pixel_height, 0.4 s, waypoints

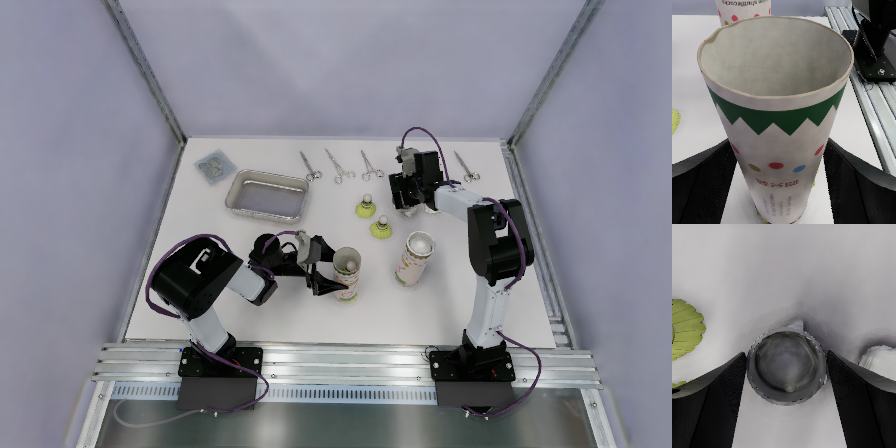R 203 917 653, -25 72 65, 93 0 36, 65. L 15 838 366, 100 0 -5, -5 -1 -100, 64. Camera 963, -1 86 52, 100 1 0

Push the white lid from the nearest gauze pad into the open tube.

R406191078507500502495 L344273126500500500486
